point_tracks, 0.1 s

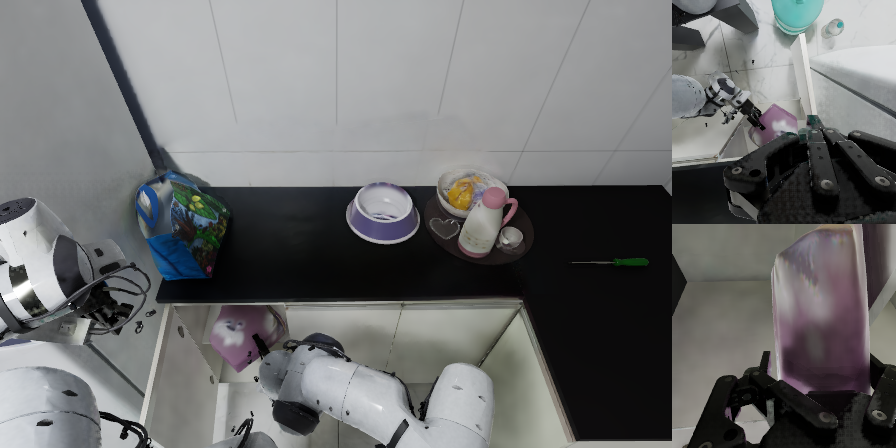R -295 436 1423, -56 -55 61, 4 72 69, 88. L -449 212 780, 1 68 74, -100 -6 6, 0. Camera 1389, 0 -67 -74
0: (271.4, 366.4, 1.350)
1: (253.9, 333.5, 1.386)
2: (259.3, 348.3, 1.461)
10: (87.3, 296.6, 0.692)
11: (111.2, 327.8, 0.781)
12: (120.6, 328.5, 0.780)

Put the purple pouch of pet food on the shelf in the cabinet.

0: (273.2, 370.0, 1.345)
1: (255.6, 337.1, 1.384)
2: (261.1, 352.1, 1.457)
